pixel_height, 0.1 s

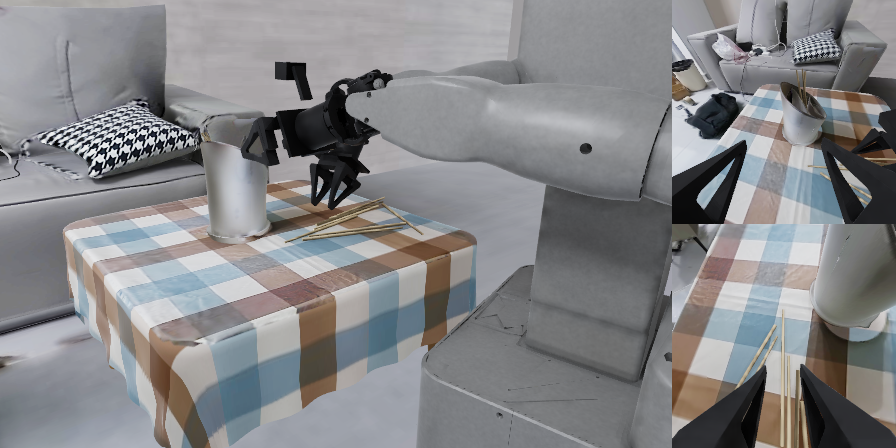R -23 273 917, -38 77 -51, -74 7 66, 40. L -105 141 770, -74 37 56, 61 3 79, 89. Camera 329, 0 33 94, 100 0 0

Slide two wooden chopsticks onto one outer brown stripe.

R326207045502499498501
